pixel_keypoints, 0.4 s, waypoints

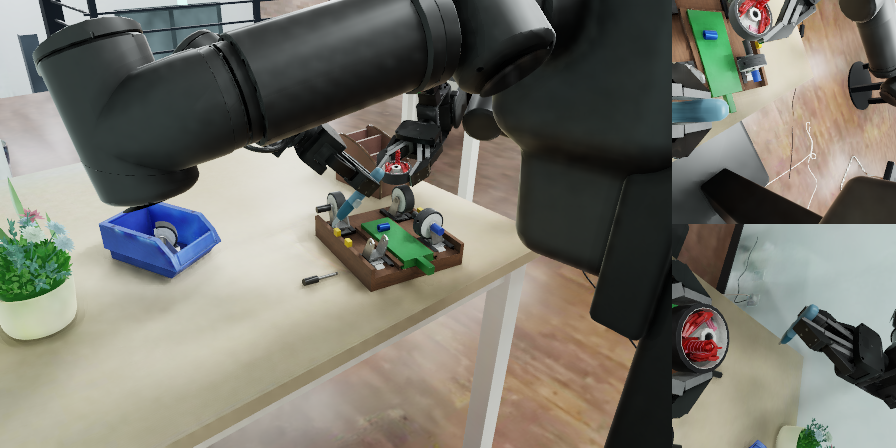R 109 -89 986, -49 69 -53, -85 -25 47, 56. L 44 -63 835, 71 52 48, 22 48 -85, 19. Camera 551, 0 -88 -47

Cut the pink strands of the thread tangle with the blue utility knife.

R587366500569428510552422490 L490395468531492489527483469
